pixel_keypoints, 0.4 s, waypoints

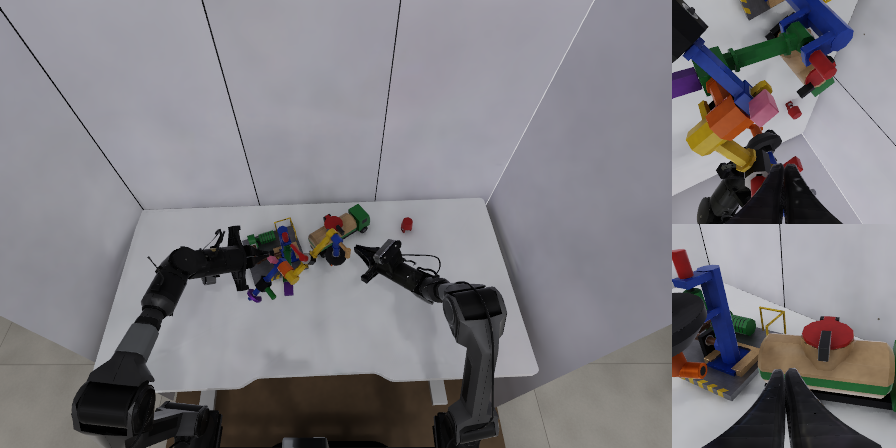R 65 72 1065, -77 -41 49, 63 -62 46, 0. L -176 74 912, 60 -4 80, -16 -99 6, 0. Camera 1071, -1 -56 -83

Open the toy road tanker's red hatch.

R552552568515532560519525560 L386534498429524498428536500
